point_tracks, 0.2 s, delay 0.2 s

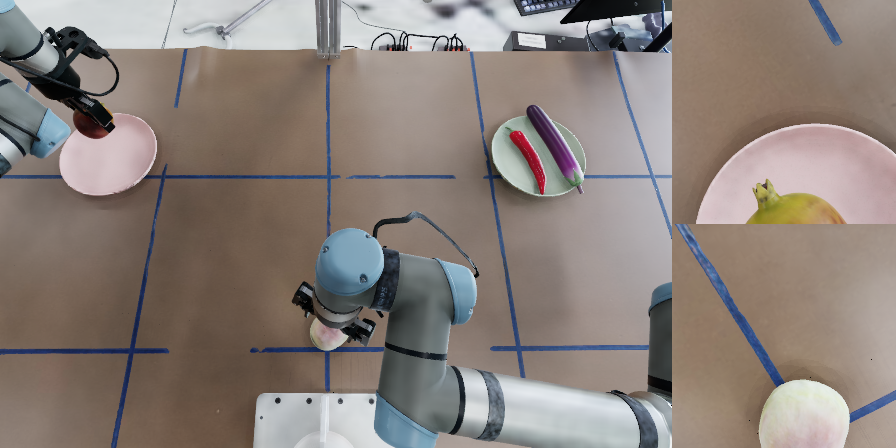R -13 190 691, -11 51 85, 86 48 -17, 88. L -541 -233 832, -1 35 94, 87 47 -17, 73. Camera 799, 1 -35 -94
0: (336.7, 304.9, 0.588)
1: (305.0, 310.5, 0.700)
2: (354.2, 340.4, 0.682)
10: (60.2, 83.6, 0.719)
11: (112.6, 130.1, 0.824)
12: (81.4, 112.6, 0.839)

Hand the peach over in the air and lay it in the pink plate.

0: (335.6, 313.1, 0.646)
1: (306.7, 317.0, 0.758)
2: (352.0, 344.8, 0.740)
10: (84.8, 101.6, 0.778)
11: (124.3, 139.4, 0.886)
12: (107.3, 129.8, 0.895)
